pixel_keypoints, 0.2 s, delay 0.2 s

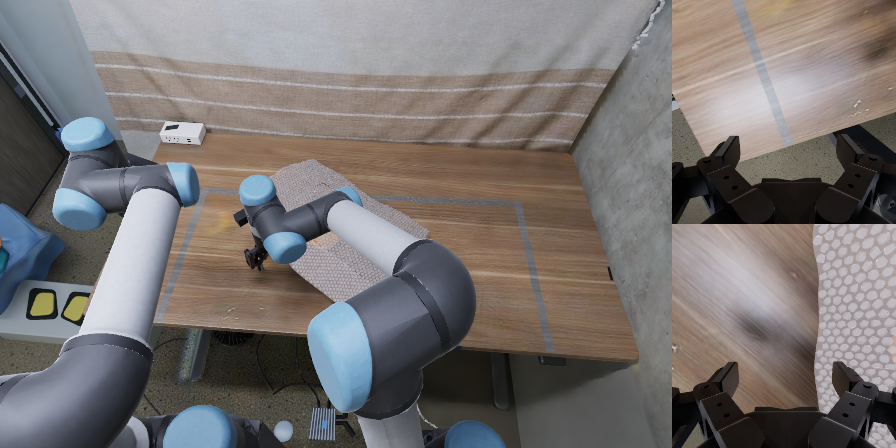R -164 93 1094, 1 57 82, 78 -52 36, 81. L -435 10 947, 0 57 82, 92 32 -23, 85. Camera 1046, 0 -57 -82

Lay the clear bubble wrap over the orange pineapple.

R431502468420557469455523473 L293458500334518499295494501
